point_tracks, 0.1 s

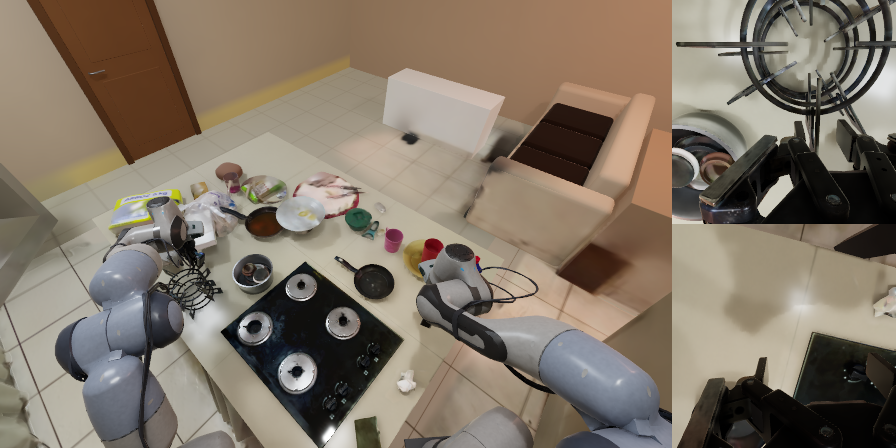R 309 302 992, 0 68 74, -45 66 -61, 88. L -565 160 1184, -1 68 74, -92 -30 27, 35. Camera 1139, 0 -68 -73
0: (436.4, 295.7, 0.904)
1: (431.4, 300.4, 1.025)
2: (423.1, 327.3, 0.960)
10: (184.7, 245.2, 1.095)
11: (190.5, 261.5, 1.191)
12: (201.3, 266.1, 1.176)

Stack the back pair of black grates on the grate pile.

0: (436.4, 295.7, 0.904)
1: (431.3, 300.4, 1.025)
2: (423.1, 327.2, 0.960)
10: (184.2, 244.4, 1.090)
11: (189.9, 260.9, 1.186)
12: (200.7, 265.5, 1.171)
